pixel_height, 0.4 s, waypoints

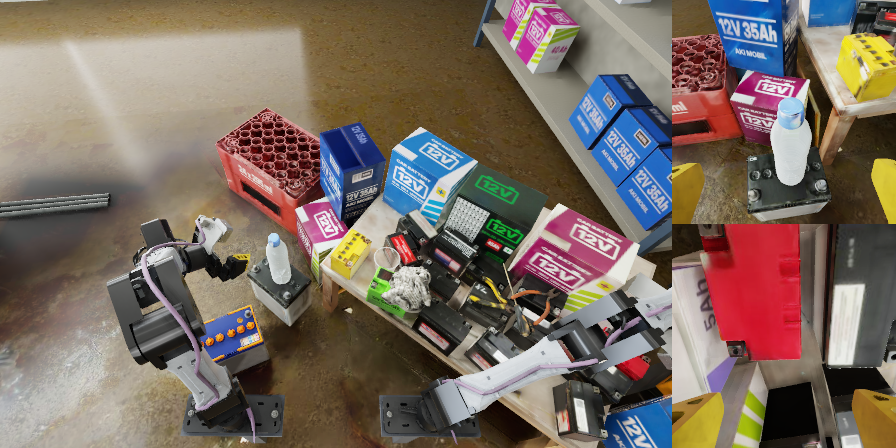R 672 838 281, 1 100 2, -76 3 -64, 70. L -233 813 492, 66 45 60, 68 -2 -73, 93. Camera 989, 2 82 57, 100 -2 0

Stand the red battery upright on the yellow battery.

R616334130499500500501 L235245176500500500501
